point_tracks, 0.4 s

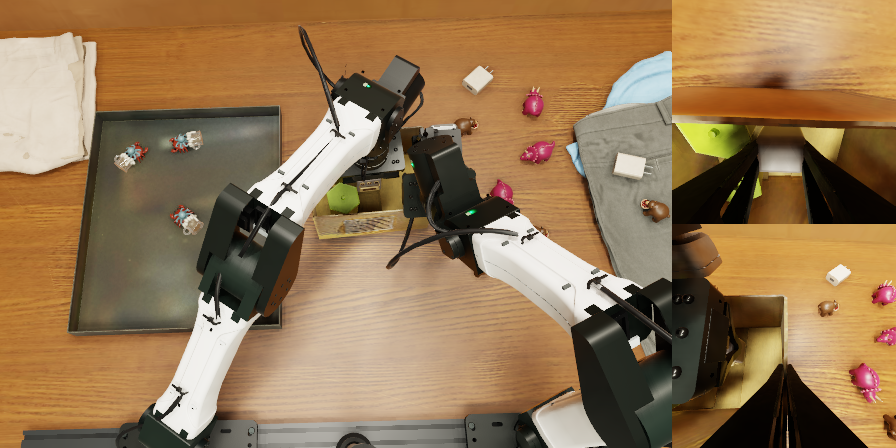R 144 -73 886, -3 -36 93, 100 -7 0, 4. L 53 -85 934, 4 24 97, 99 -12 -1, 40. Camera 898, -1 -34 -94
0: (444.3, 202.1, 0.774)
1: (420.7, 177.5, 0.886)
2: (436.0, 176.4, 0.886)
10: (369.2, 144.7, 0.818)
11: (386.0, 170.1, 0.934)
12: (349.9, 174.4, 0.934)

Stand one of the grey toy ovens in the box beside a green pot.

0: (444.3, 202.2, 0.774)
1: (421.8, 177.5, 0.886)
2: (434.6, 176.6, 0.886)
10: (371.6, 136.9, 0.826)
11: (379.4, 158.6, 0.945)
12: (352.4, 160.9, 0.943)
